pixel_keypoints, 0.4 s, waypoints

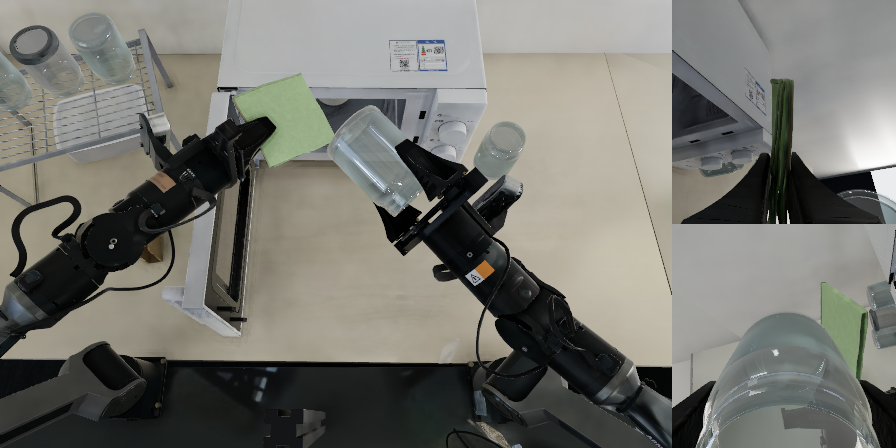R 66 -59 533, -67 -73 14, -33 45 83, 75. L -93 -118 584, 66 -61 44, 34 -27 -90, 8. Camera 866, -2 -38 -93

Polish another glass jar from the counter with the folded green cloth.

R627541502566404512544437451 L382477501456382498453393488
